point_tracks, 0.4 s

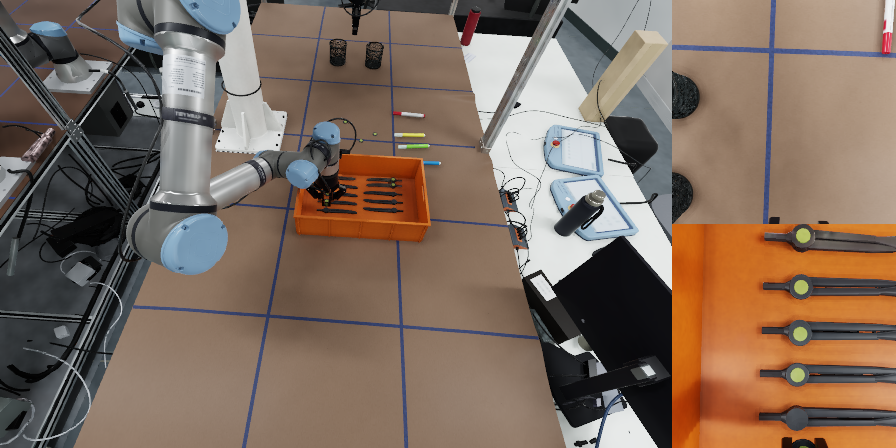R -33 -75 1193, -3 57 82, 100 6 -1, 20. L 81 -817 1446, -3 57 82, -7 82 -57, 30. Camera 1009, 3 -56 -83
0: (326.6, 179.0, 1.094)
1: (320.6, 202.0, 1.193)
2: (332.1, 202.7, 1.193)
10: (357.4, -1.6, 1.347)
11: (354.9, 32.9, 1.432)
12: (355.3, 27.0, 1.460)

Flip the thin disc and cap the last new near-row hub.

0: (326.2, 185.3, 1.130)
1: (323.2, 207.2, 1.229)
2: (328.9, 207.5, 1.229)
10: (357.4, -1.6, 1.347)
11: (354.9, 33.0, 1.432)
12: (355.3, 27.0, 1.460)
